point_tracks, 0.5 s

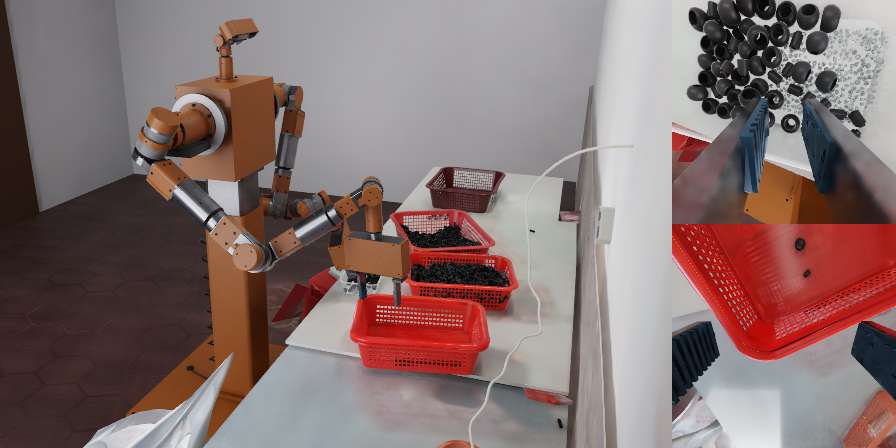R 109 182 1621, 9 94 33, 84 11 -53, 88. L 49 154 2095, 30 80 52, -7 56 -83, 21. Camera 916, 0 -94 -34
0: (376.6, 252.5, 1.581)
1: (361.1, 293.6, 1.649)
2: (399.2, 300.8, 1.592)
10: (340.4, 242.4, 2.033)
11: (350.9, 275.8, 2.078)
12: (351.6, 268.0, 2.112)

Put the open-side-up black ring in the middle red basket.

0: (377.0, 252.7, 1.585)
1: (361.4, 293.9, 1.652)
2: (399.4, 301.0, 1.595)
10: (339.2, 246.0, 2.041)
11: (349.8, 279.2, 2.085)
12: (350.6, 271.5, 2.119)
